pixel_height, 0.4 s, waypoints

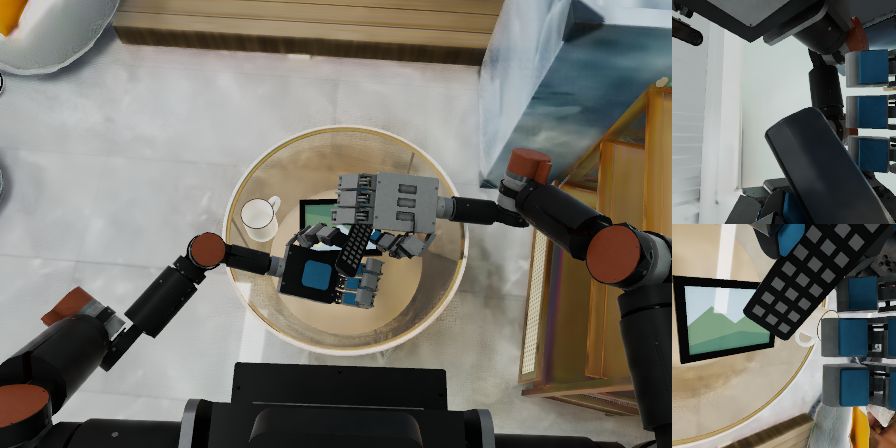R 45 981 385, -25 93 26, 76 36 -54, 23, tips -99 -60 140, -100 -112 136, -62 -109 119, -38 -126 116. L 28 957 319, 43 -89 -17, 67 44 -60, 43, tips -100 62 138, -102 120 137, -74 133 135, -46 146 129. Camera 1236, -1 93 37, 100 1 0

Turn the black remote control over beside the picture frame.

R362227255500500500499t500500500i500500500m500500500r500500500 L350254283500500500521t500497502i493512504m493512504r494512505
